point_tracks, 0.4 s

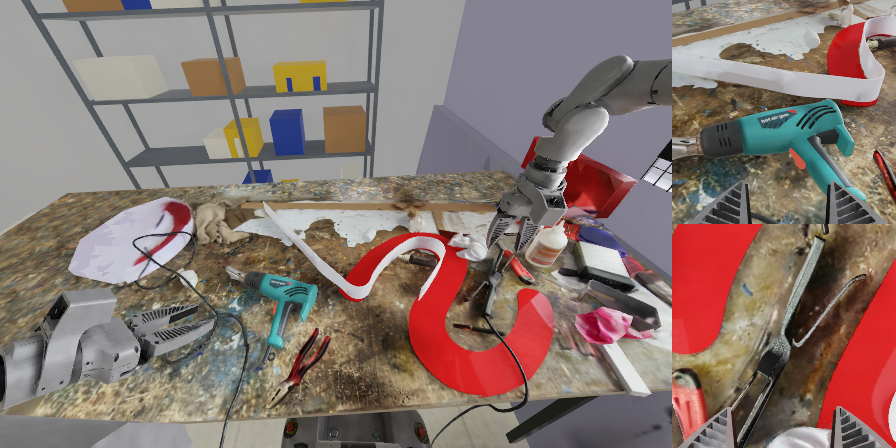R 465 58 684, 4 76 65, -98 -9 17, 63. L -278 189 497, 50 4 87, 81 34 -48, 50. Base. Camera 629, -3 -79 -62
0: (523.1, 210.6, 0.606)
1: (520.3, 246.6, 0.676)
2: (487.5, 243.4, 0.691)
10: (124.0, 340.2, 0.393)
11: (207.7, 327.4, 0.480)
12: (188.9, 309.2, 0.513)
base: (0.000, 0.000, 0.000)

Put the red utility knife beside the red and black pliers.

0: (555.2, 221.0, 0.627)
1: (542.8, 248.4, 0.716)
2: (515.6, 248.4, 0.719)
10: (124.4, 339.6, 0.393)
11: (208.2, 327.0, 0.480)
12: (189.0, 308.6, 0.514)
